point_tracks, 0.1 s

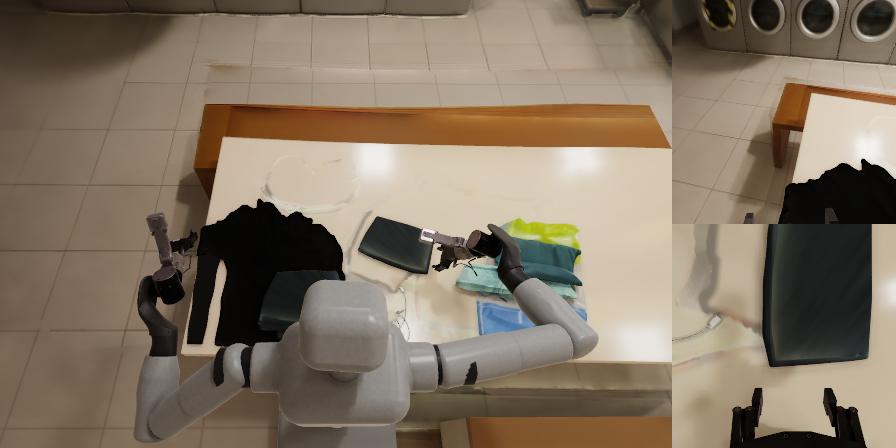R 351 115 1374, -28 22 93, 32 -89 31, 60. L -484 39 1239, -23 -47 85, 96 -23 13, 71. Camera 1406, 1 -47 -88
0: (458.7, 252.0, 1.262)
1: (435.8, 268.4, 1.362)
2: (441.5, 247.0, 1.387)
10: (174.9, 258.0, 1.138)
11: (194.0, 233.3, 1.246)
12: (164.1, 240.2, 1.233)

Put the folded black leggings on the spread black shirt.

0: (450.2, 252.2, 1.275)
1: (427.4, 268.7, 1.372)
2: (433.2, 247.4, 1.399)
10: (175.0, 258.0, 1.138)
11: (194.0, 233.3, 1.246)
12: (164.2, 240.2, 1.233)
